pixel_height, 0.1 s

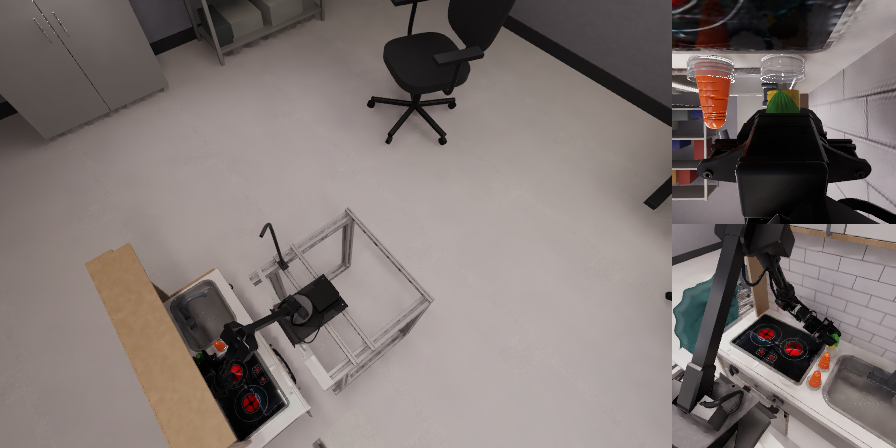R -462 1290 213, -58 39 72, -78 -1 -62, 31. Camera 1350, 0 87 49, 100 0 0

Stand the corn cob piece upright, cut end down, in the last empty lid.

R200357062498501501469
